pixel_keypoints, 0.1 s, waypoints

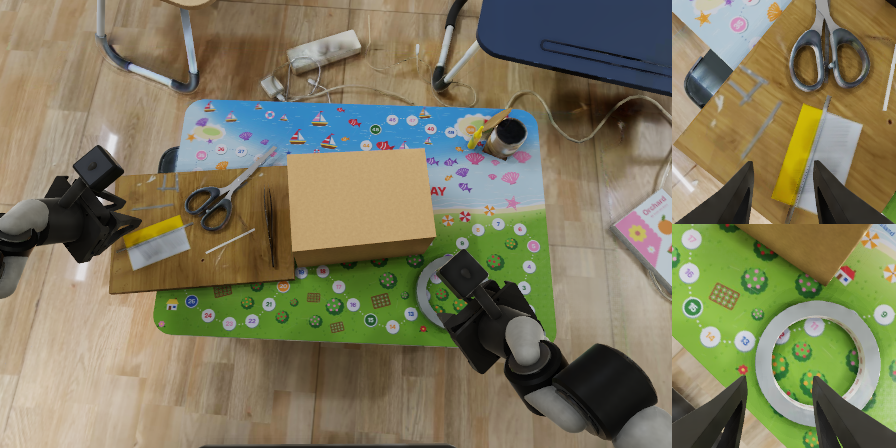R 164 117 651, -33 -9 94, 75 -63 20, 41. L -306 -14 687, 41 -9 91, 67 71 -23, 37. Base. Camera 732, 0 -31 -95

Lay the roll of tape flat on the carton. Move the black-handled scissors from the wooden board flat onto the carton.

R678668499602650499635603500 L211498500302506500279466500 B502491504
